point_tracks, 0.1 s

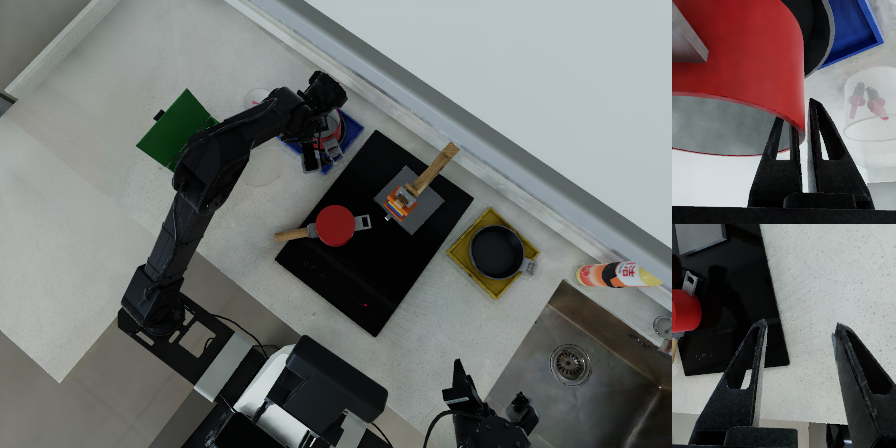R 231 273 661, 15 -50 86, 53 77 35, 39. L -78 -231 859, -8 -24 97, -97 23 -2, 5. Camera 900, 0 -17 -99
0: (475.7, 441.9, 0.558)
1: (457.3, 364.8, 0.651)
2: (470.7, 385.2, 0.671)
10: (302.3, 124.6, 0.743)
11: (297.6, 126.7, 0.859)
12: (307.9, 124.4, 0.859)

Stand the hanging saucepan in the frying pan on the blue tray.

0: (475.6, 441.9, 0.558)
1: (457.0, 364.5, 0.650)
2: (470.7, 385.4, 0.671)
10: (302.0, 121.2, 0.744)
11: (298.1, 122.7, 0.859)
12: (306.4, 121.1, 0.860)
